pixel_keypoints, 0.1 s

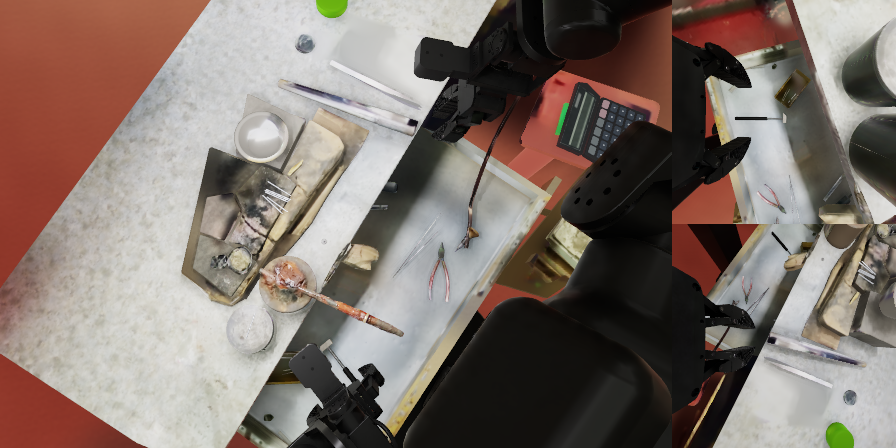R 185 -175 882, -26 20 94, 8 -97 23, 32. L 11 300 897, -9 10 99, 77 -62 13, 90. Camera 875, 0 -20 -98

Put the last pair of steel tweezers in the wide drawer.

R628277484590344487596299487 L514777500529720500483778500
